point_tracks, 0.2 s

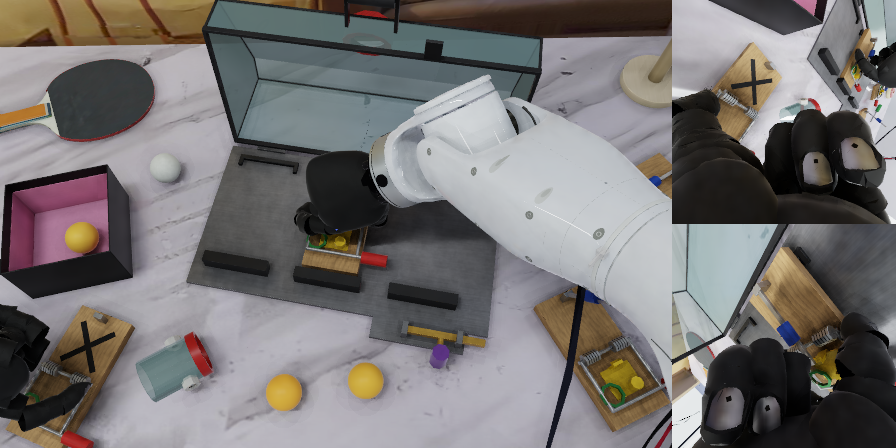R 7 -30 767, 12 8 99, 98 16 -13, 64, tips -74 -91 192, -62 -172 207, -50 -116 104, -25 -109 113, -14 -107 107. L -306 134 634, 19 7 98, 93 31 -20, 73, tips -45 93 214, -30 181 219, -23 116 122, -2 109 119, 11 106 111. Camera 698, -4 -48 -88
0: (329.2, 186.5, 0.648)
1: (309.6, 194.7, 0.773)
2: (374.6, 205.0, 0.762)
3: (-0.074, -0.091, 0.192)
4: (-0.062, -0.172, 0.207)
5: (-0.050, -0.116, 0.104)
6: (-0.025, -0.109, 0.113)
7: (-0.014, -0.107, 0.107)
10: (-50.9, 373.3, 0.516)
11: (80.3, 369.2, 0.625)
12: (5.3, 337.7, 0.643)
13: (-0.045, 0.093, 0.214)
14: (-0.030, 0.181, 0.219)
15: (-0.023, 0.116, 0.122)
16: (-0.002, 0.109, 0.119)
17: (0.011, 0.106, 0.111)

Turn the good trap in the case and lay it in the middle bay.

0: (328.1, 193.6, 0.646)
1: (325.0, 204.2, 0.768)
2: (356.6, 209.2, 0.762)
10: (-50.9, 373.3, 0.517)
11: (81.5, 369.7, 0.625)
12: (4.3, 337.3, 0.644)
14: (-0.030, 0.180, 0.219)
